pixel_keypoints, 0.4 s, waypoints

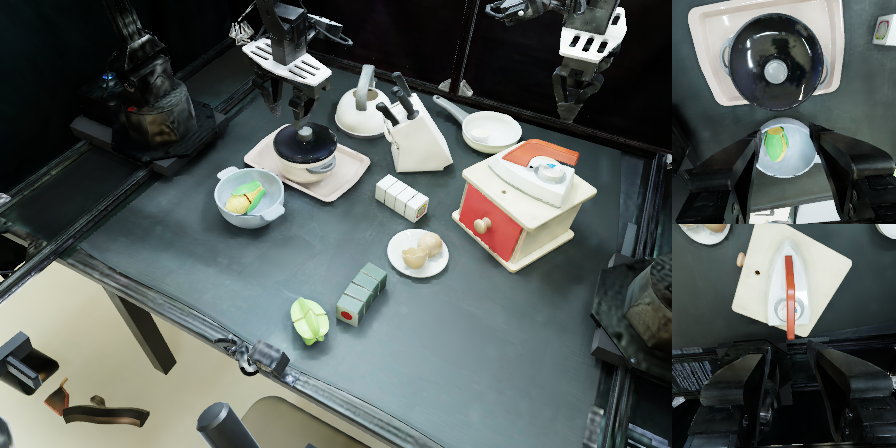R 315 -156 643, 2 68 74, 54 -63 56, 32. L -80 -177 805, 3 61 79, 78 48 -40, 45. Camera 631, 0 -67 -75

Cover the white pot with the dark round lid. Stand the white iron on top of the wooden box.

R771193498730342497741310500 L444244497469351496439328499
